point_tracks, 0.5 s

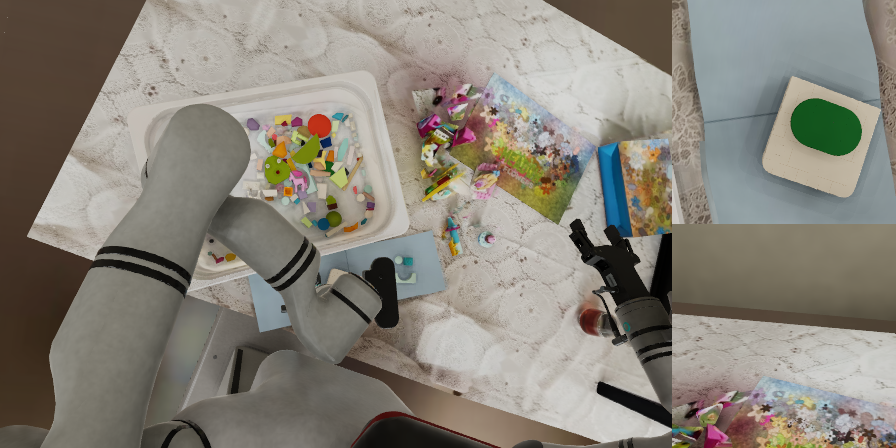R 431 13 645, -1 -78 63, 97 15 20, 64. L -47 140 724, -18 15 97, 6 99 -14, 12. Camera 760, 20 -4 -98
0: (631.2, 296.6, 0.570)
1: (574.3, 228.3, 0.637)
2: (616.5, 235.5, 0.654)
10: (319.4, 302.3, 0.607)
11: (311.2, 307.8, 0.722)
12: (310.3, 290.6, 0.726)

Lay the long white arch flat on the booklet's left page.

10: (317.6, 301.0, 0.624)
11: (310.0, 305.7, 0.739)
12: (309.2, 291.0, 0.743)
